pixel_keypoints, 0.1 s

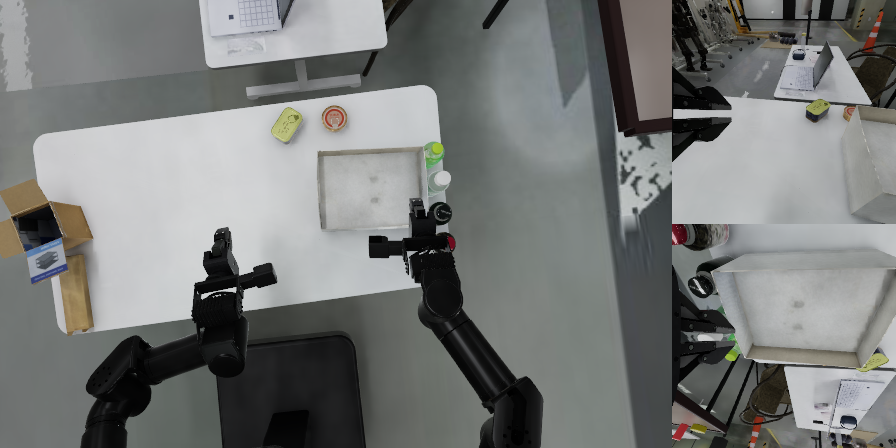R 194 -47 1129, -2 -62 78, -8 -78 -62, 9. L -267 26 1101, -12 -70 70, 17 69 71, 9. Camera 1366, 1 -6 -100

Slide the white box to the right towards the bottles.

R587519500579489512579453488 L386575500394531513384501486
